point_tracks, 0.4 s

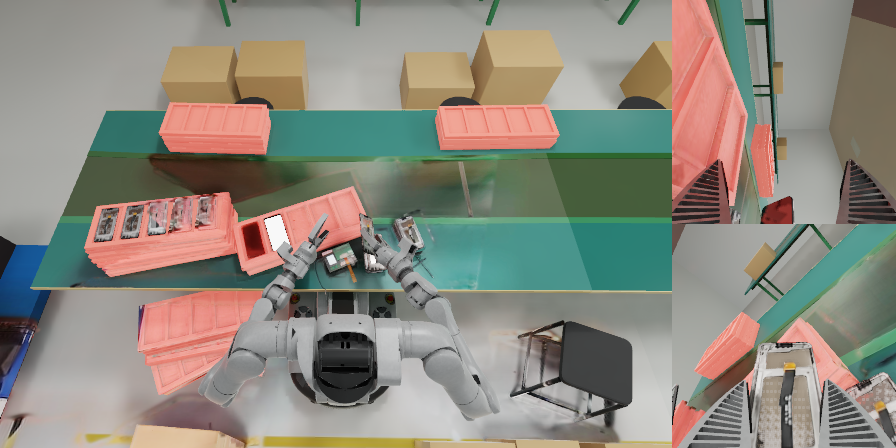R 133 41 1433, -42 -54 73, 71 30 63, 74. L -40 2 1450, 52 -75 41, -1 -49 -87, 119. Camera 1461, -1 -49 -87
0: (387.0, 253.3, 1.345)
1: (362.5, 231.2, 1.403)
2: (378.5, 238.1, 1.462)
10: (308.8, 248.4, 1.401)
11: (325.1, 215.4, 1.389)
12: (326.3, 232.8, 1.511)

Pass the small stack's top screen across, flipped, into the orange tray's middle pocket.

0: (377.3, 250.3, 1.358)
1: (354.5, 225.2, 1.397)
2: (364.0, 234.3, 1.466)
10: (308.8, 248.4, 1.401)
11: (325.2, 215.4, 1.389)
12: (326.3, 232.7, 1.511)
